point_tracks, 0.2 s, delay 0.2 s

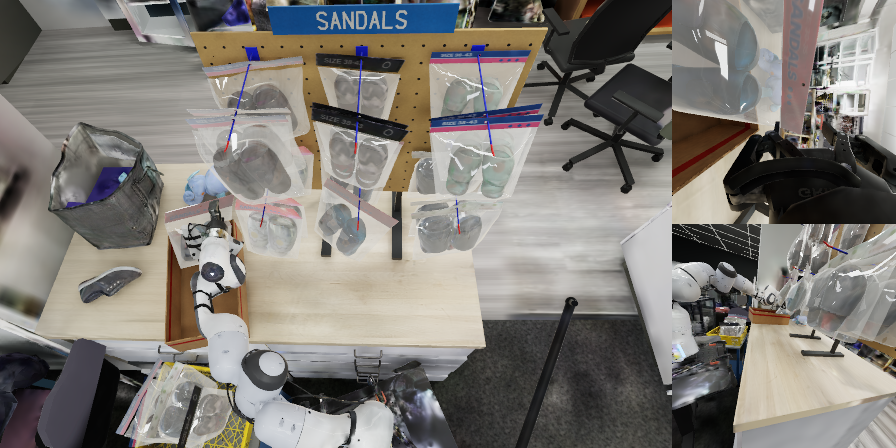R -433 -51 1464, -18 -58 80, -7 -80 -59, 75. Camera 1447, -6 -49 -87
0: (216.8, 229.2, 1.368)
1: (221.7, 220.5, 1.492)
2: (215.5, 199.4, 1.436)

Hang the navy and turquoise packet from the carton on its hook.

0: (216.6, 229.9, 1.369)
1: (221.3, 221.2, 1.493)
2: (215.0, 200.1, 1.437)
